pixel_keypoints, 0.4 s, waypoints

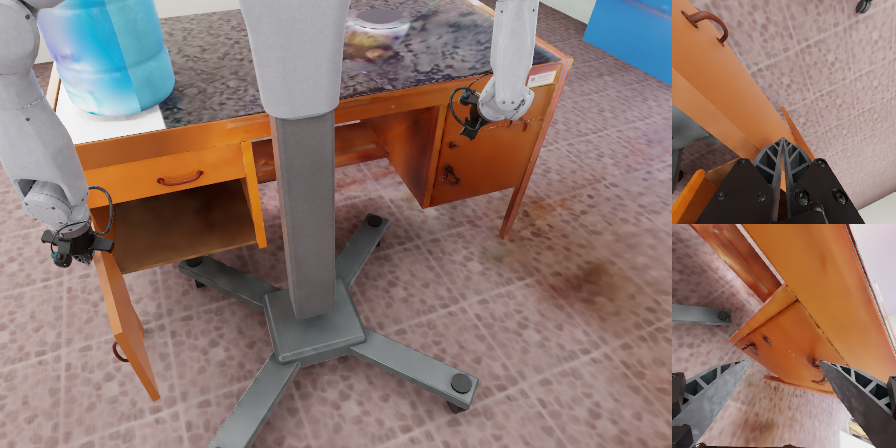R 378 -289 1279, 1 -3 100, 51 -86 -3, 82. L -566 84 1064, -17 57 80, -98 -16 -9, 0. Camera 596, 0 -72 -69

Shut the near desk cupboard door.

R650330500626370500647318500 L274511514279539520288541522
